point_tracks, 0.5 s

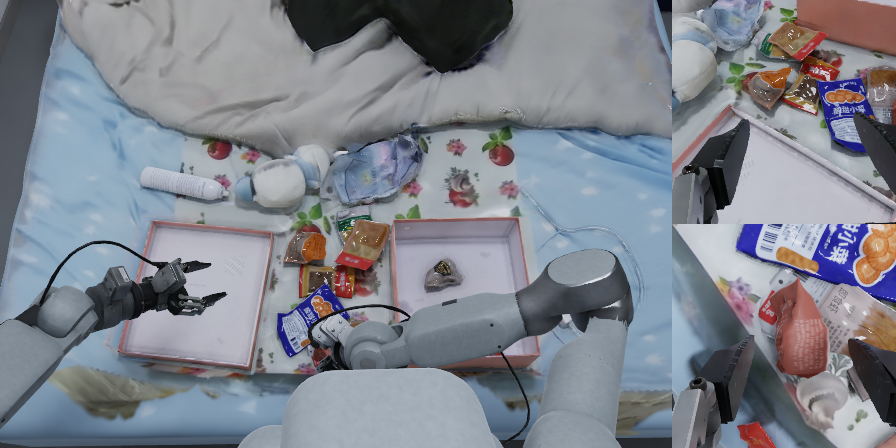R -8 275 1280, -20 22 95, 61 -74 30, 63. L -236 110 1178, 67 -12 73, 51 79 -35, 65. Camera 1365, -1 -40 -92
0: (344.0, 352.2, 1.165)
1: (320.2, 369.1, 1.267)
2: (344.1, 337.8, 1.292)
10: (161.5, 292.5, 1.091)
11: (225.4, 298.3, 1.164)
12: (206.1, 262.7, 1.193)

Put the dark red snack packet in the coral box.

0: (344.3, 357.0, 1.205)
1: (323.0, 371.1, 1.310)
2: (344.7, 342.5, 1.331)
10: (161.5, 292.6, 1.091)
11: (225.5, 298.5, 1.164)
12: (206.1, 262.6, 1.193)
